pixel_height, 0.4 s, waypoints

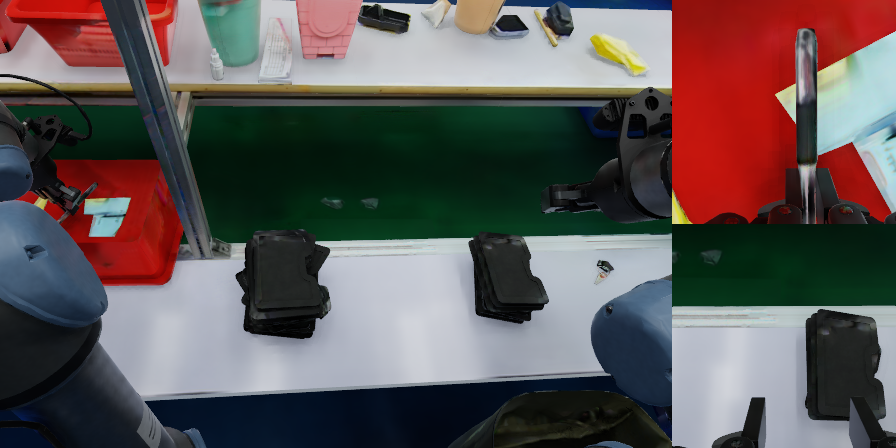R 349 465 389, -2 86 51, 100 -1 7, 42. L -497 746 563, 6 99 12, 93 -2 -35, 9. Camera 904, 5 81 59, 100 -6 0

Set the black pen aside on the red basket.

R563205439500500500499 L065207160500480501491
